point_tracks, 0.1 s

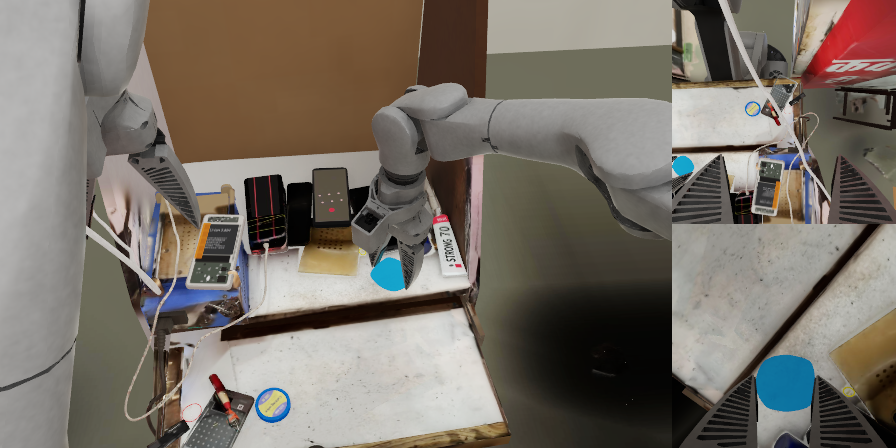R 100 82 1051, 1 66 75, -75 -49 44, 64. L -230 0 700, 5 70 71, -99 10 -3, 119. Camera 906, -2 -69 -73
0: (396.8, 225.9, 0.961)
1: (411.8, 283.0, 1.033)
2: (374.1, 257.9, 1.070)
10: (107.5, 142.4, 0.614)
11: (81.2, 230.0, 0.698)
12: (199.9, 217.6, 0.702)

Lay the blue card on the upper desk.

0: (397.3, 224.9, 0.967)
1: (410.8, 282.1, 1.038)
2: (376.2, 256.7, 1.077)
